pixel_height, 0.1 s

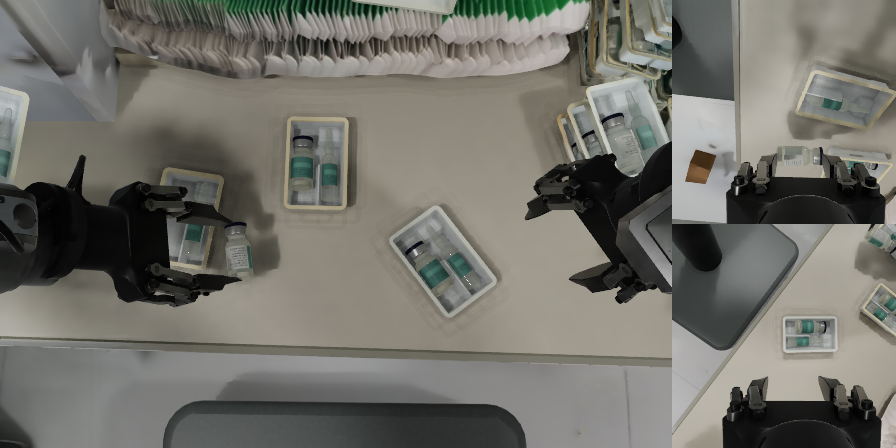R 169 578 122, -17 98 5, -58 -14 80, 60. L -104 649 131, 59 80 8, -14 0 99, 52. Camera 714, -1 97 23, 100 1 0

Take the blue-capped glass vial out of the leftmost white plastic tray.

R555245136500500500500 L234259059501495490489
